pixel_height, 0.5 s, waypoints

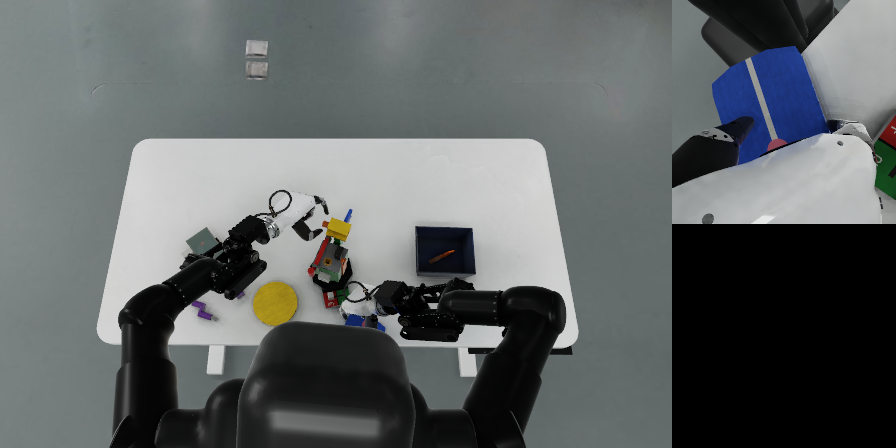R 32 1201 241, -11 89 -45, -67 27 69, 62, tips -18 107 204, -16 188 216, -32 110 174, -53 115 167, -72 125 156. L -51 1101 480, 72 68 -11, 30 -17 94, 39, tips 30 111 190, 32 184 200, 39 126 149, 60 131 142, 82 135 135. Camera 1221, -2 92 40, 100 2 0

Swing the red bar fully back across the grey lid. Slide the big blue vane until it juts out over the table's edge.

R360329024500500500506i500500500m500500500r500500500 L323222120500500500499t500500500i500500500
